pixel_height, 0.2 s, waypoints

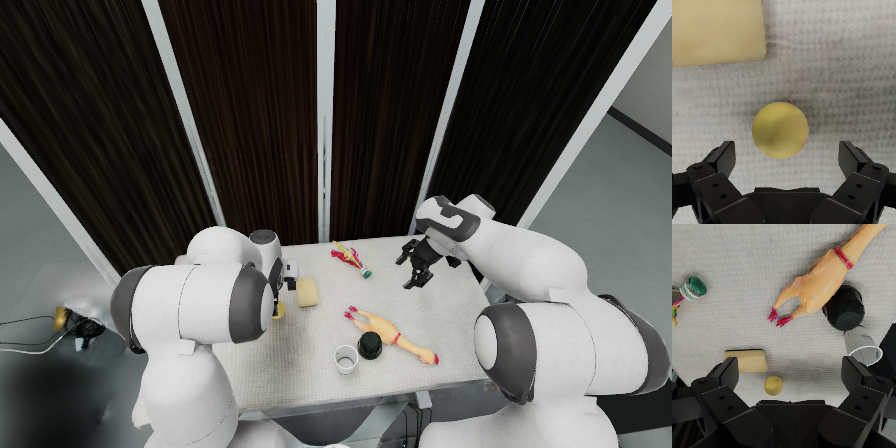R 231 821 603, -50 87 -6, 12 0 -99, 85. L -176 978 593, 0 100 0, 11 0 -99, 85. Camera 1071, 2 71 71, 100 -3 0

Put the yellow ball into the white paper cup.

R403274251501500499501 L277308041501500499499
